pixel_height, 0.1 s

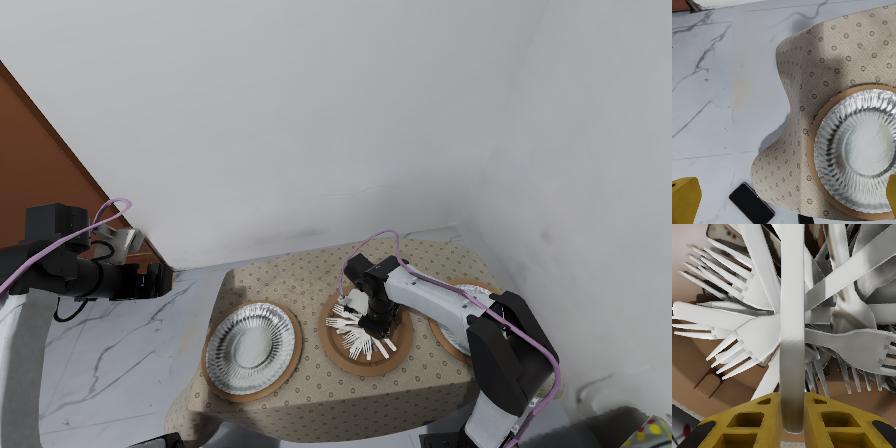R 95 727 310, 2 100 -2, 55 1 84, 10. L -403 492 305, -4 88 46, 100 1 8, 94. Camera 795, -1 73 69, 100 2 0

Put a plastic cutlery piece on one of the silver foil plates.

R381323110501503502496 L139284303
